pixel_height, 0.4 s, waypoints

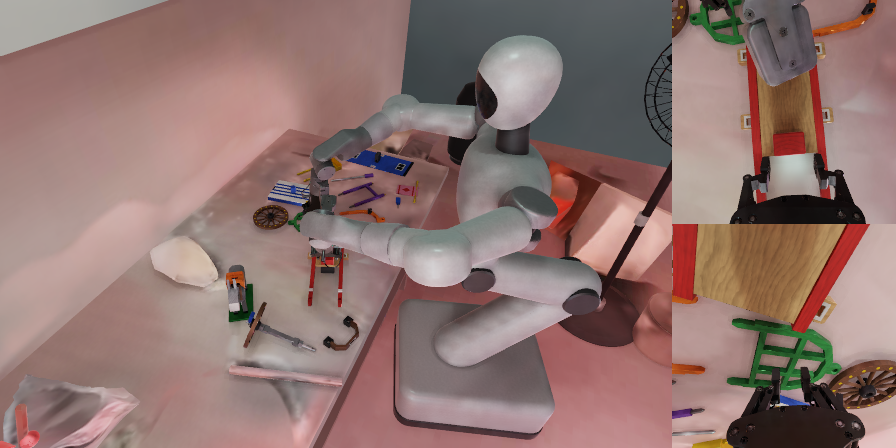R -80 955 1124, -14 97 20, -92 -5 -39, 22. L -28 917 888, 3 87 50, 100 0 -7, 48. Camera 1016, 0 66 75, 100 0 0

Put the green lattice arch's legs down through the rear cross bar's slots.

R308211063502535496501 L327256099500500500499
